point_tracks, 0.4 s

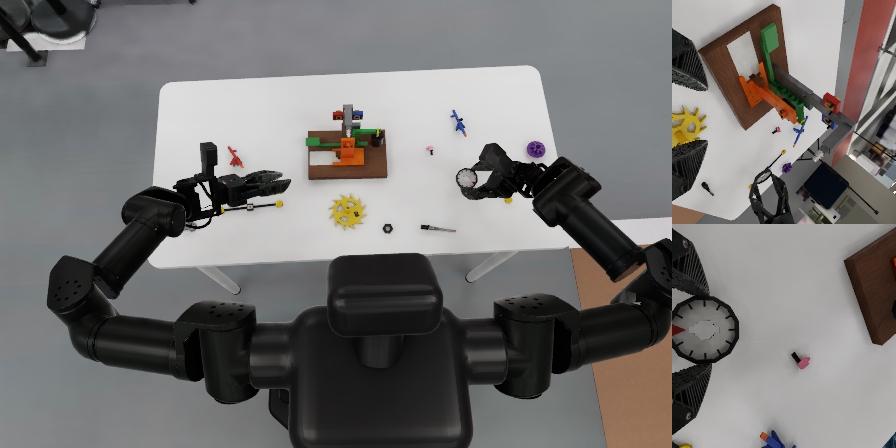R 367 -126 1289, -40 -12 91, 52 -84 12, 58. L -133 -117 1193, 85 -25 47, 53 41 -74, 44. Camera 1250, -1 -30 -95
0: (498.6, 180.0, 1.180)
1: (460.6, 190.5, 1.284)
2: (474.3, 167.1, 1.294)
10: (240.7, 188.8, 1.137)
11: (290.3, 183.2, 1.169)
12: (279.2, 174.8, 1.217)

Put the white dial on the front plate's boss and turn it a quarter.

0: (481.4, 190.0, 1.176)
1: (447.9, 185.1, 1.279)
2: (454.2, 173.0, 1.276)
10: (240.8, 188.8, 1.137)
11: (290.4, 183.3, 1.169)
12: (279.2, 174.9, 1.217)
